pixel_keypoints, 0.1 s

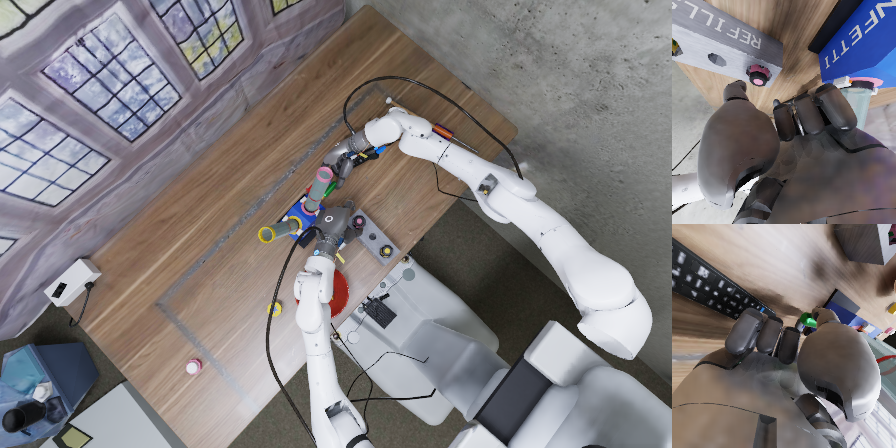R -6 -123 1109, -2 79 61, 64 48 -60, 17, tips -44 -148 234, -43 -175 234, -17 -140 135, 2 -140 134, 18 -144 125. L 55 -11 1039, 35 4 94, -32 -93 16, 55, tips -67 132 230, -65 198 229, -28 144 137, -6 147 132, 11 152 128. Camera 1123, 0 -17 -98

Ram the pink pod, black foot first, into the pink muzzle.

R499392500496441496500445505i500500500r500500500 L506492504515476504523515502t500501500i500499500l500500500
